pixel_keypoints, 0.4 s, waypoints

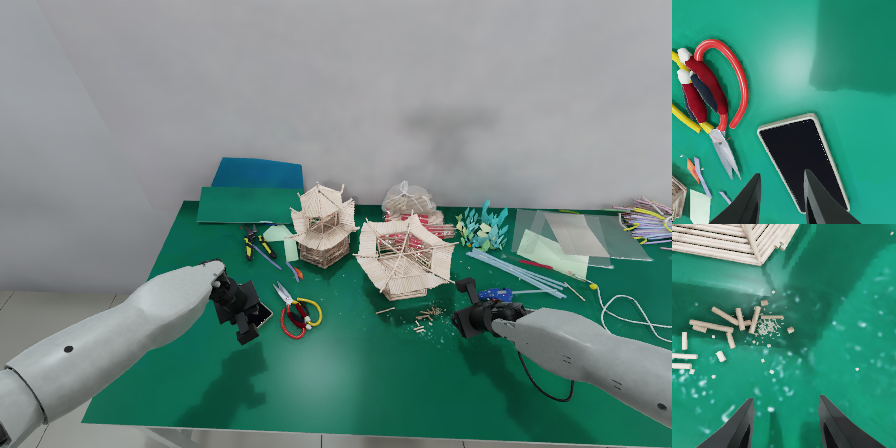R 344 261 917, -17 25 95, 94 -24 23, 41. L -222 234 862, 17 56 81, -87 47 -14, 27. Base. Camera 909, 0 -69 -73

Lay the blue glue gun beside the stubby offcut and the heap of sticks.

R682613515644632506665620509 L395607500406642499424626501 B500500500
